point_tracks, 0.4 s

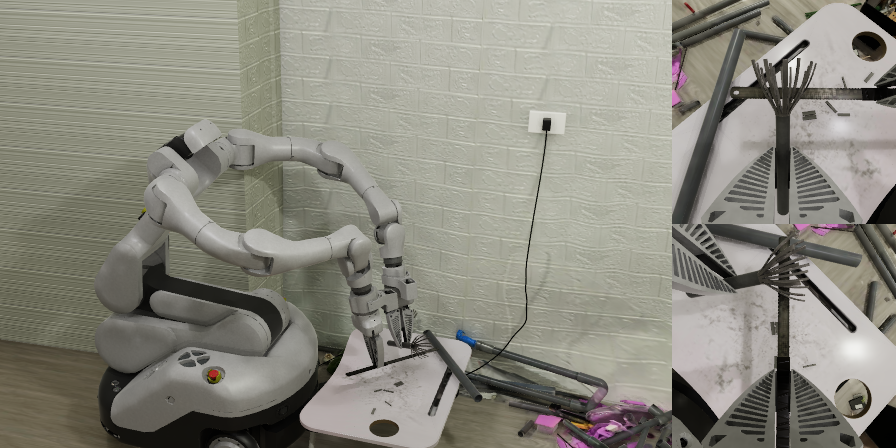R 119 395 2569, 19 89 42, 46 29 -84, 16. L 203 359 2702, 13 98 13, -89 17 -43, 16. Camera 1462, 0 -92 -38
0: (370.2, 326.2, 2.519)
1: (374.4, 358.8, 2.584)
2: (380.7, 364.1, 2.554)
10: (398.4, 304.1, 2.687)
11: (398.0, 344.1, 2.694)
12: (408.2, 341.4, 2.710)

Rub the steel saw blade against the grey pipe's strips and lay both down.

0: (370.1, 326.2, 2.519)
1: (374.9, 359.2, 2.582)
2: (380.2, 363.6, 2.556)
10: (409.8, 301.8, 2.702)
11: (411.9, 341.0, 2.712)
12: (417.4, 339.5, 2.721)
